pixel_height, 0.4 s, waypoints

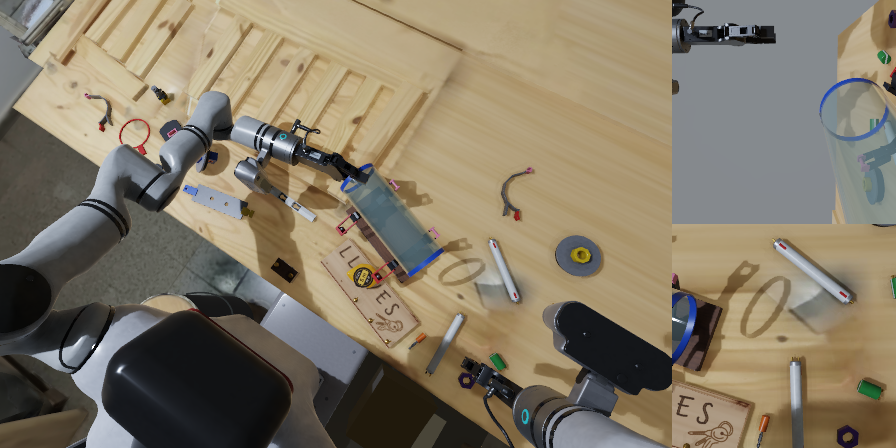R 168 530 -119, 0 100 0, 84 0 -54, 64. L -12 605 209, 90 -1 -43, 1 100 0, 4. Camera 763, -10 97 20, 99 10 0

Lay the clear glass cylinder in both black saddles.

R495381233501500500500 L363180155500499500496
